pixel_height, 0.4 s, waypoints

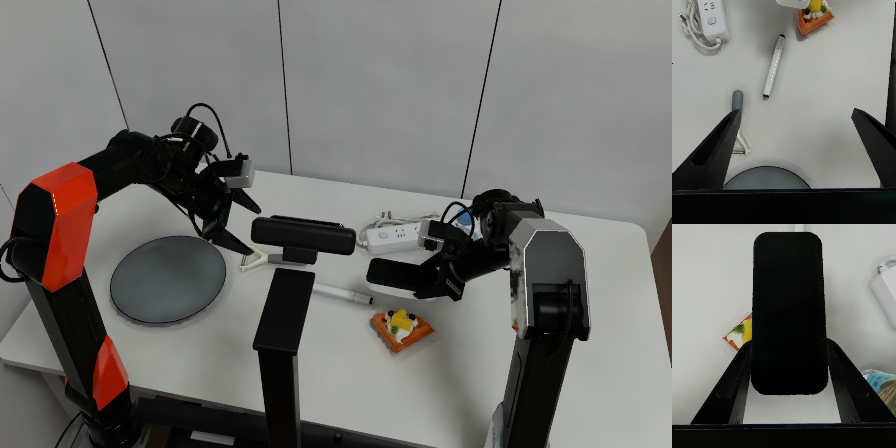R 149 830 682, -69 70 18, 24 0 97, 57. L -150 733 717, 72 69 -2, -4 1 -100, 93. Camera 945, 0 71 71, 100 1 0

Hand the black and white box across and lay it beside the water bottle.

R505300081500513500459 L250230212500500500501
